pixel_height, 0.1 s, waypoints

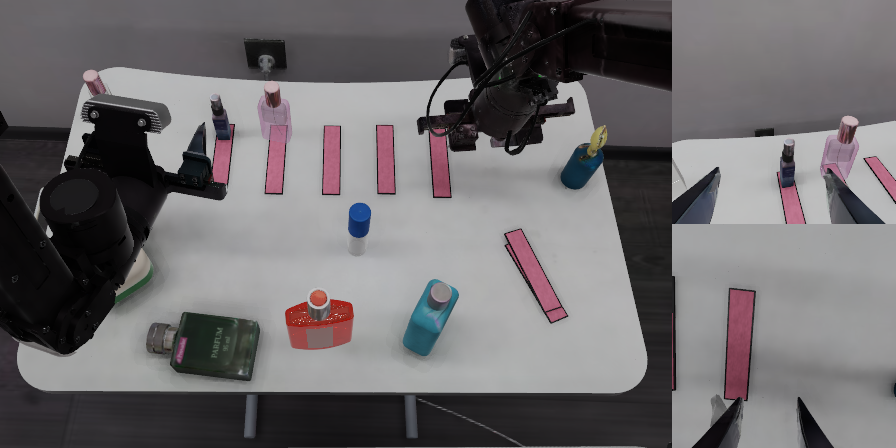R 179 616 426, -2 97 24, 99 -1 10, 33. L -178 555 402, 20 17 96, 98 -1 -21, 65. Camera 691, 1 89 45, 100 -1 0

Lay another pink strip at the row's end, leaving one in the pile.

R501170074502488500501 L171128136500500500501
